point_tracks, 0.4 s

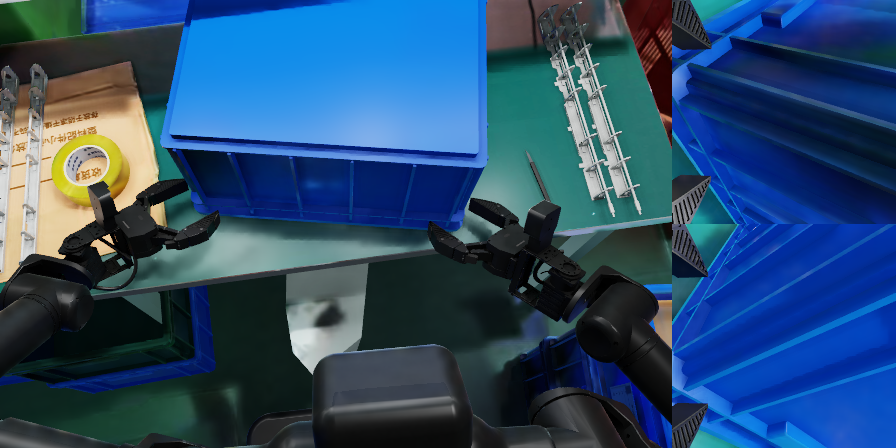R 195 -24 1098, -65 -47 59, 76 -38 53, 108. L -233 -52 1119, 76 -45 47, 65 54 -54, 108. Camera 1091, -2 -35 -94
0: (496.4, 243.5, 1.027)
1: (419.0, 224.3, 1.064)
2: (465.8, 198.3, 1.132)
10: (151.7, 224.9, 1.063)
11: (229.2, 214.4, 1.085)
12: (192.4, 178.7, 1.154)

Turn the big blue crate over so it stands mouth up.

0: (491.8, 244.3, 1.026)
1: (414.4, 225.0, 1.062)
2: (461.3, 199.1, 1.130)
10: (157.2, 225.5, 1.062)
11: (234.8, 215.5, 1.083)
12: (198.0, 179.3, 1.152)
